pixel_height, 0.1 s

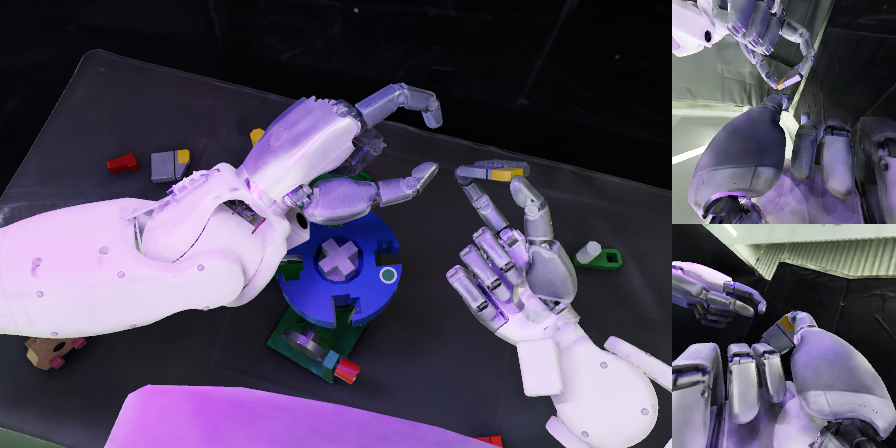R 138 465 236, -44 -72 53, 53 -69 -49, 55, tips -51 -61 202, -49 -128 203, -21 -75 99, -2 -79 92, 15 -87 82. L 83 443 266, 97 24 9, 4 -47 88, 29, tips -46 78 197, -45 117 199, -20 75 102, 0 77 96, 19 83 84. Camera 796, 0 92 40, 100 0 0

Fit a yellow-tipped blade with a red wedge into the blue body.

R480184331497498506457t500501500i500501500l500500500 L428147353500500500499t500500500i500500500m500500500r500500500
